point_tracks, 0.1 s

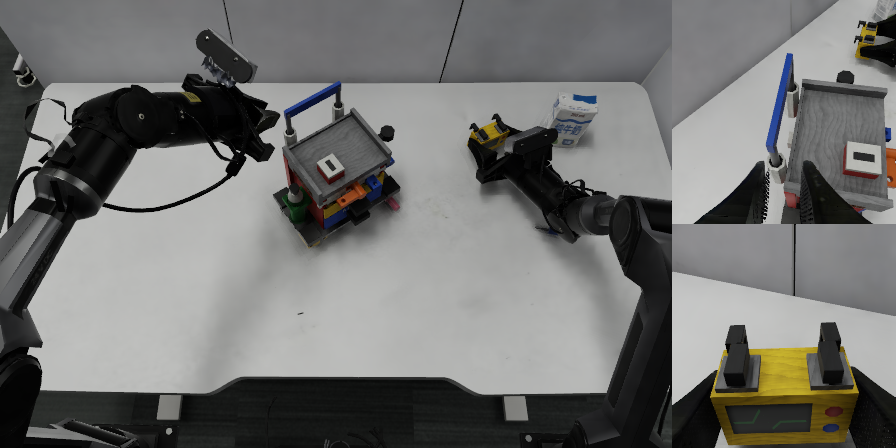R 279 -156 954, -43 -66 61, 90 -39 20, 62. L -93 -143 685, 52 -20 83, 69 67 -27, 16. Camera 840, 0 -43 -90
0: (533.5, 178.5, 0.881)
1: (470.8, 146.4, 0.946)
2: (508.5, 130.1, 0.962)
10: (196.5, 117.3, 0.585)
11: (273.9, 122.7, 0.680)
12: (255.9, 105.8, 0.690)

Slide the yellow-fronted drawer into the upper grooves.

0: (539.8, 175.5, 0.842)
1: (483.6, 137.9, 0.910)
2: (502.9, 129.2, 0.918)
10: (196.4, 117.3, 0.585)
11: (273.8, 122.5, 0.680)
12: (255.9, 105.8, 0.689)
